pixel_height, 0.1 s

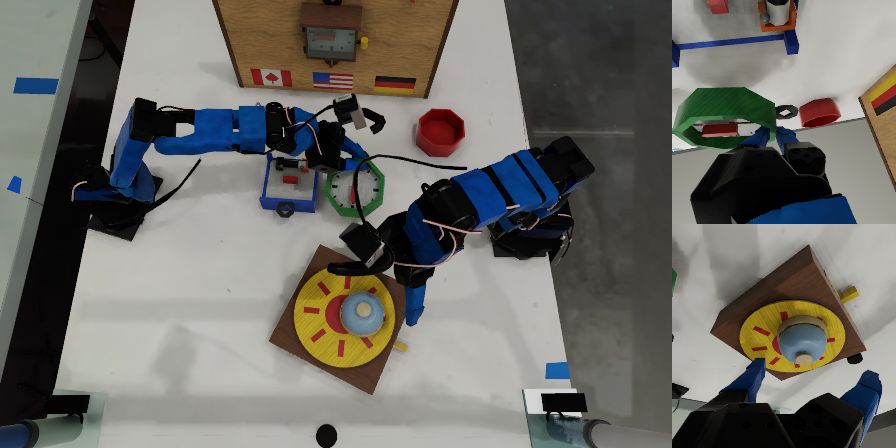R 57 493 123, -38 91 -18, 46 2 -89, 73. L 38 544 332, 77 64 9, 4 -18 98, 6. Camera 623, 0 93 37, 100 0 0

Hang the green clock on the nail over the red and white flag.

R381277130500500500501 L346120114518499487494
